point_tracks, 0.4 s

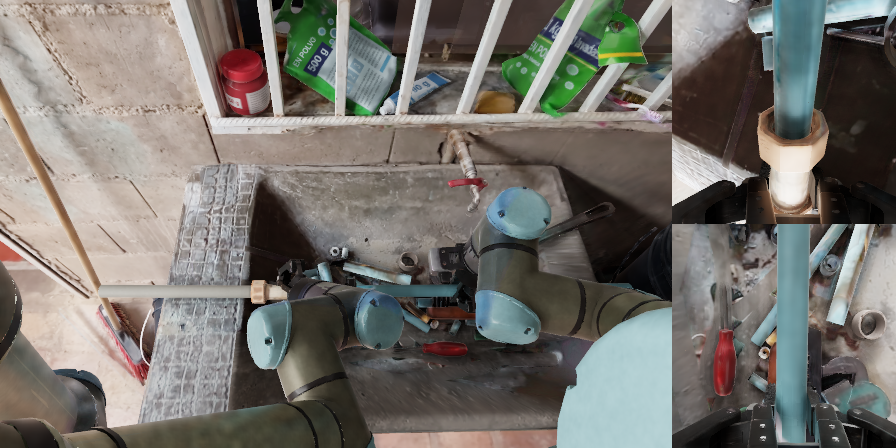R 240 133 812, -2 47 88, -2 -88 47, 26. L -115 132 795, -55 2 84, 0 100 -2, 32. Camera 892, 2 -53 -85
0: (476.2, 268.4, 0.706)
1: (458.7, 302.3, 0.801)
2: (455.1, 280.1, 0.823)
10: (307.4, 300.4, 0.695)
11: (277.1, 305.6, 0.795)
12: (277.1, 278.5, 0.796)

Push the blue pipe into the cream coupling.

0: (475.4, 270.4, 0.705)
1: (456.1, 296.1, 0.808)
2: (454.6, 286.3, 0.817)
10: (307.2, 300.6, 0.696)
11: (276.9, 297.5, 0.796)
12: (276.9, 287.1, 0.796)
